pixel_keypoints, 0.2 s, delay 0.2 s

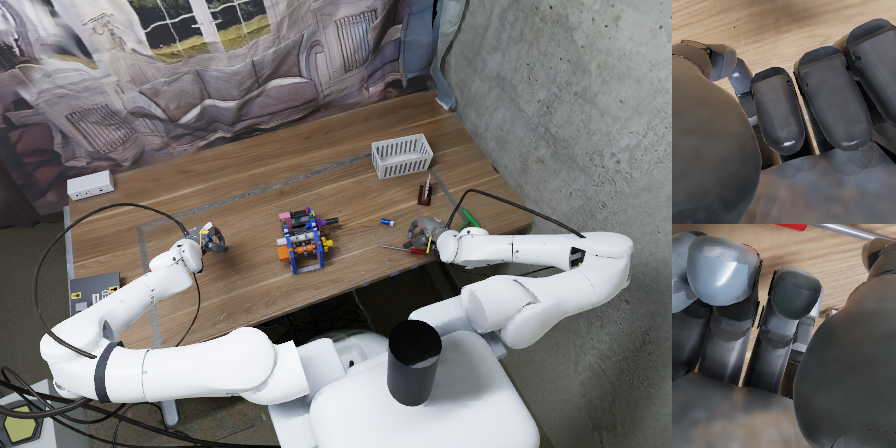R 228 55 1386, -38 54 75, -43 61 -66, 34, tips -51 -143 232, -48 -186 232, -8 -128 156, 13 -124 144, 20 -139 139. L -325 66 1297, 33 51 79, -62 -52 59, 0, tips -43 167 216, -45 171 217, -16 144 139, 0 148 130, 17 150 127. Camera 1238, 0 -55 -83

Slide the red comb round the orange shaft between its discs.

R608511485594524495587547497t500500500i500500500m500500500 L367509496382537499384544500t500500500i500500500r500500500l500500500
